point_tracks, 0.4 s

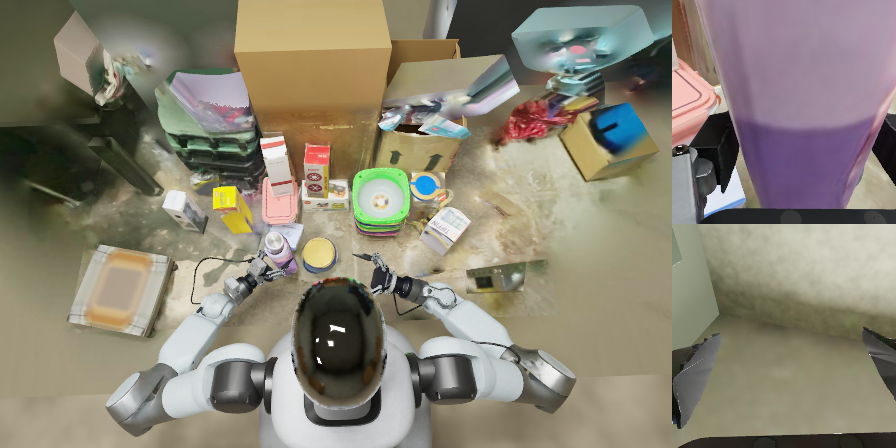R 39 132 1145, -93 -32 -19, -26 92 -31, 87. L -179 99 1373, 67 -57 48, 73 62 -29, 70. Camera 1609, -2 -35 -94
0: (386.2, 281.0, 1.167)
1: (353.7, 251.8, 1.161)
2: (344.6, 286.5, 1.128)
10: (259.0, 273.6, 1.316)
11: (294.0, 260.3, 1.360)
12: (276.3, 244.1, 1.386)

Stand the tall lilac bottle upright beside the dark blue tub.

0: (397.9, 281.3, 1.170)
1: (366.1, 250.9, 1.166)
2: (356.4, 287.0, 1.132)
10: (256.5, 267.1, 1.398)
11: (285.6, 252.3, 1.454)
12: (276.8, 243.4, 1.464)
